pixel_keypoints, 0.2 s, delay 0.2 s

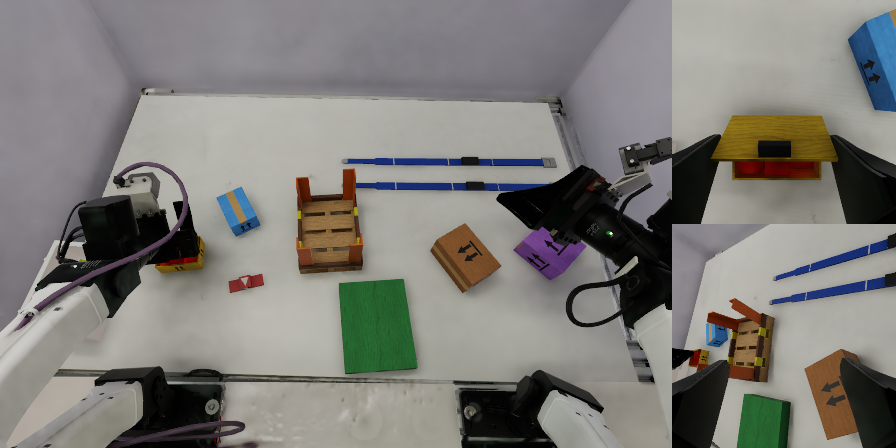R 298 -33 565, -45 -62 65, 74 14 65, 91. L -326 29 695, -9 -32 94, 99 -11 5, 86. Camera 706, -1 -45 -89

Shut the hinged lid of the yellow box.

R753544500669459497698478503 L310560501361515499310523500
